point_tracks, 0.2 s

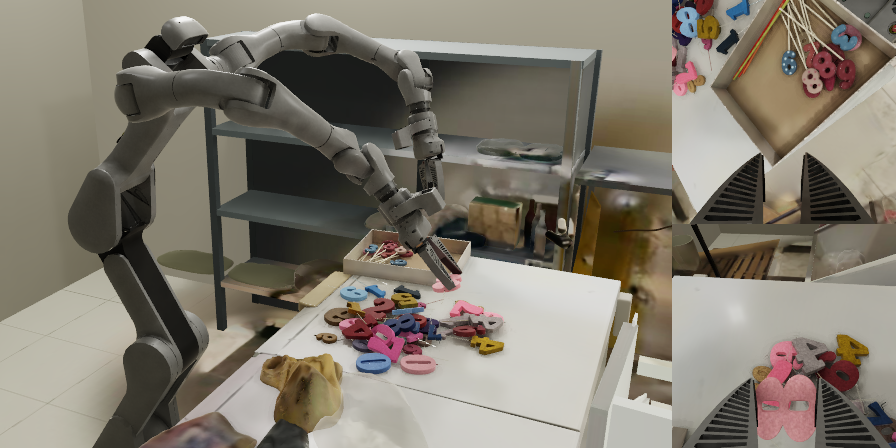R 271 123 1789, 61 79 7, -33 33 -88, 67. L 280 -76 2160, 18 98 -5, -38 11 92, 43. Camera 832, 0 -94 -34
0: (421.3, 236.4, 1.781)
1: (455.9, 269.7, 1.828)
2: (448.5, 284.4, 1.751)
10: (427.9, 155.1, 2.165)
11: (430.1, 198.4, 2.189)
12: (441.3, 195.2, 2.131)

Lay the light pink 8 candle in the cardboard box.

0: (420.7, 235.3, 1.783)
1: (454.9, 269.0, 1.829)
2: (448.0, 283.0, 1.755)
10: (427.9, 155.1, 2.165)
11: (430.0, 198.5, 2.190)
12: (441.4, 195.2, 2.130)
